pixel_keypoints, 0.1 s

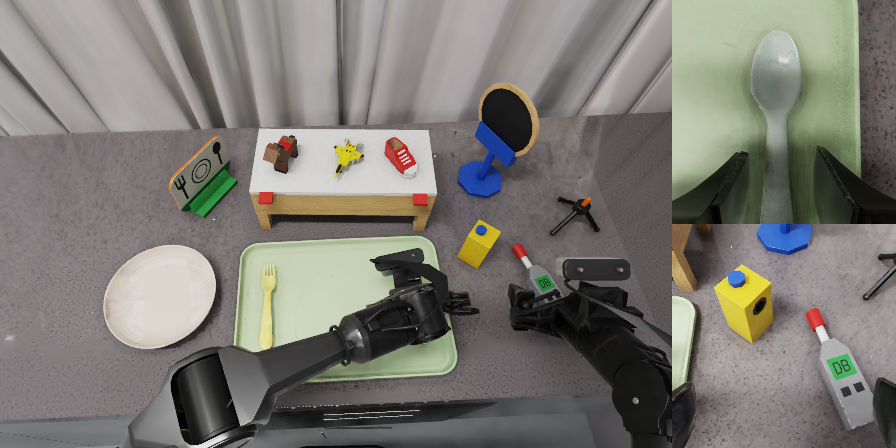R 308 97 600, 1 -30 95, 100 -2 -1, 94. L 143 136 727, 18 11 98, 97 -16 -16, 34. Camera 722, -1 -53 -85

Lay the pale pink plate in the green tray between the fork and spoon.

R764633551679598547748587550 L580626461598613466563620468
